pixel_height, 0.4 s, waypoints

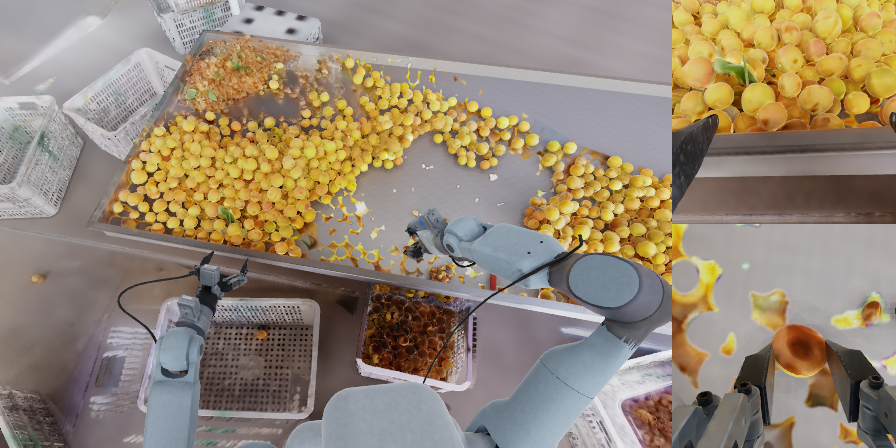R 213 1058 516, -27 91 33, 77 0 64, 33. L -310 970 459, 19 29 94, 98 2 -20, 101. Camera 1492, -1 87 50, 100 1 0

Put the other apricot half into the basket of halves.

R411246460500500500494
